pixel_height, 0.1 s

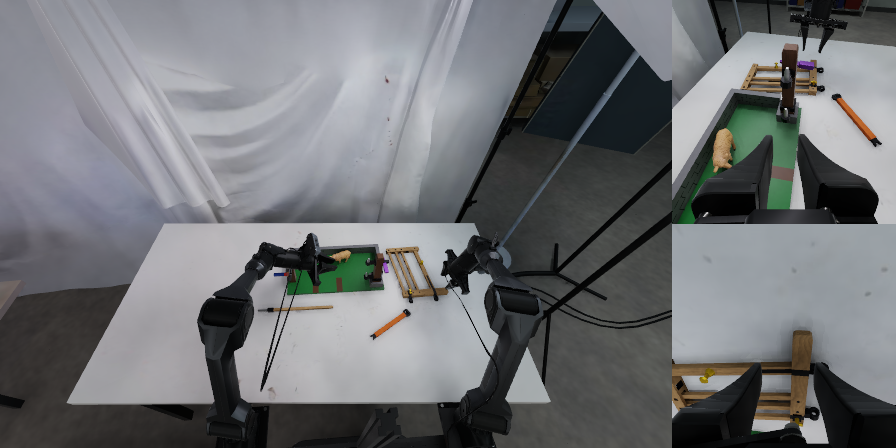R 396 898 525, -16 98 7, 10 8 -99, 45. L -20 790 524, 85 49 19, 22 1 -98, 22. Camera 967, 0 75 66, 100 1 0

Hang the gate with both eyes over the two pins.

R448284060494501501501 L332264176500500500499
